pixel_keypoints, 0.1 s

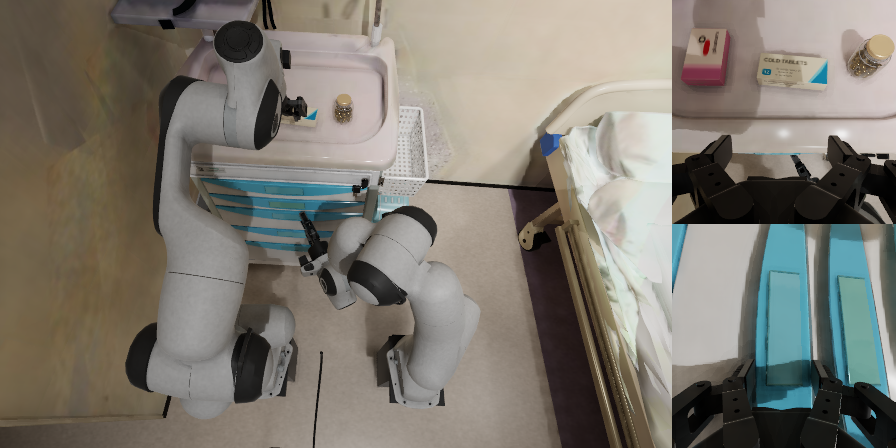R -112 -15 1229, -45 -83 32, 2 -37 -93, 49. L -138 -253 826, 0 2 100, 100 6 0, 85. Camera 1250, 2 -47 -88

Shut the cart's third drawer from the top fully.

R482536502469500510467485496 L432310500465341500418337500
